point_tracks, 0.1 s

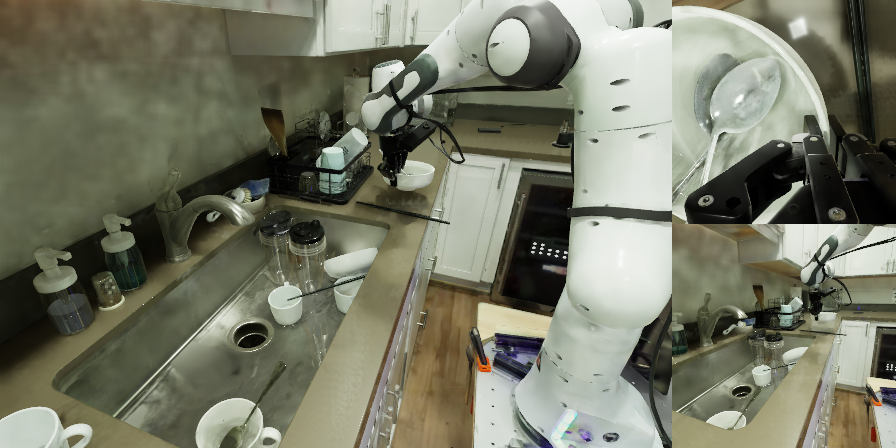R 182 -131 1082, 16 78 61, -64 55 -54, 10. Camera 479, 0 -88 -47
0: (392.5, 145.8, 1.010)
1: (397.6, 179.1, 1.090)
2: (392.3, 183.8, 1.074)

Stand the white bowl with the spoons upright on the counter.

0: (398.2, 136.9, 1.090)
1: (400.8, 168.8, 1.171)
2: (397.8, 171.8, 1.159)
